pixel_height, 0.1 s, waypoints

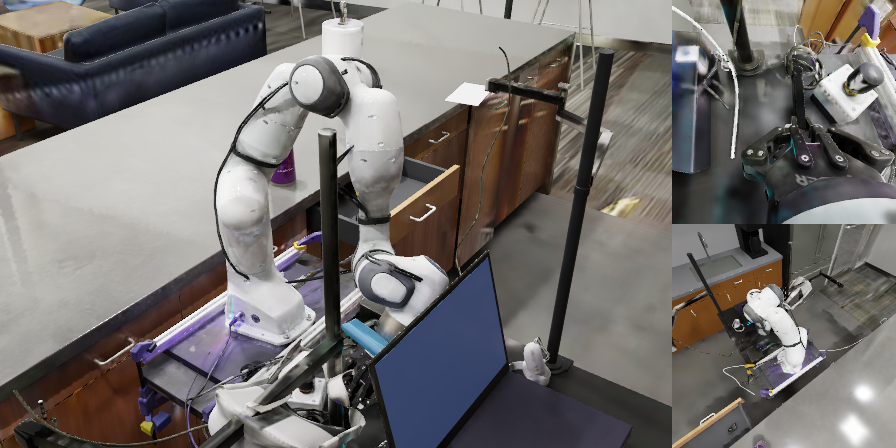R 29 1096 1078, -50 80 -33, -68 -12 72, 19. Camera 1029, 0 52 86, 100 0 0

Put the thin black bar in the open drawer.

R383345023504510489481
